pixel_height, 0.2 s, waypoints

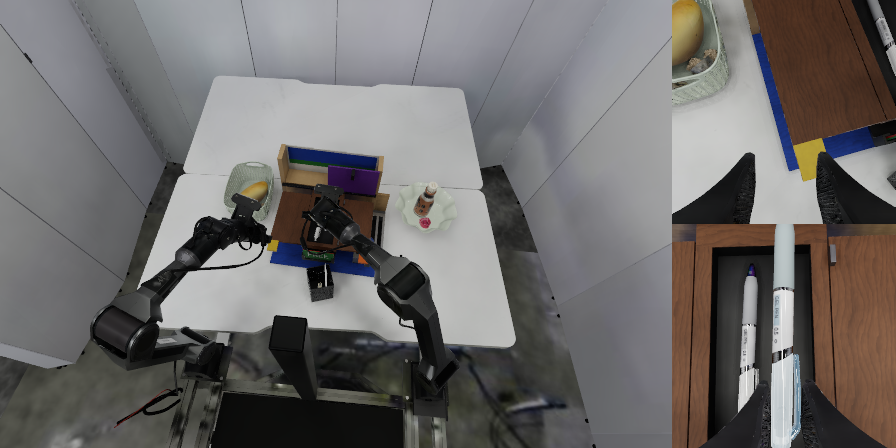R 0 886 557, 4 89 46, 99 3 -15, 14. L -201 843 496, 22 82 52, 92 0 -39, 32. Camera 1065, 2 85 52, 100 -3 0

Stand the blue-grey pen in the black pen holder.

R328220180499500500486 L257229223500500500501
